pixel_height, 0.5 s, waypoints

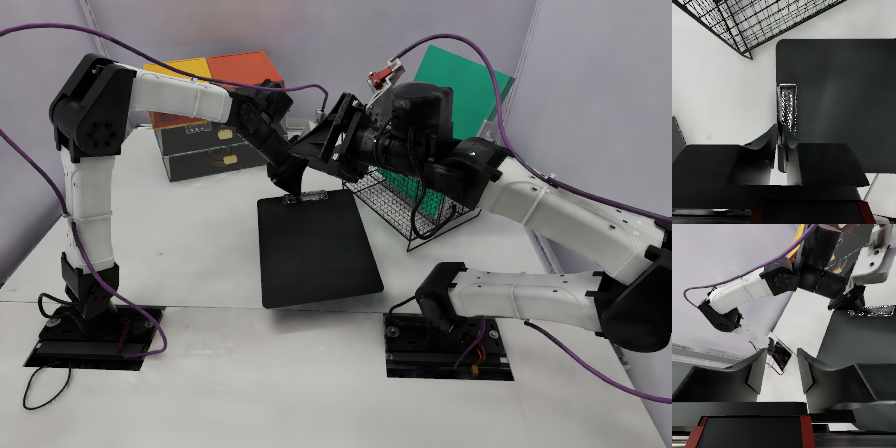R -44 339 567, -79 11 60, 47 74 48, 50. L -88 551 764, 60 79 12, 17 2 -99, 6. Camera 637, 0 65 76, 100 0 0

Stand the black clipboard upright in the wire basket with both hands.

R309153297501500500499 L299192080498501499494
